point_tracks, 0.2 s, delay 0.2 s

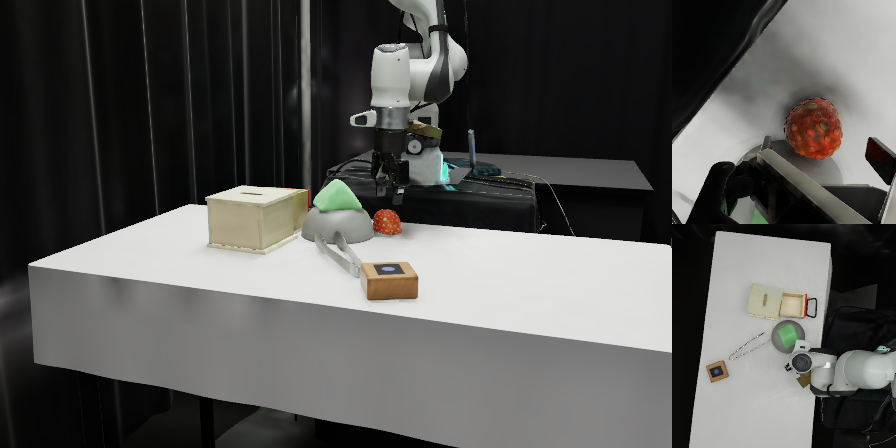R 123 -55 1493, -1 97 24, 36 23 -90, 87. Camera 390, 0 -97 -24
0: (390.5, 148.6, 1.465)
1: (379.2, 195.9, 1.542)
2: (399.2, 204.9, 1.445)

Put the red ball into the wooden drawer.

0: (388.9, 171.1, 1.471)
1: (377.8, 216.8, 1.549)
2: (397.8, 227.5, 1.453)
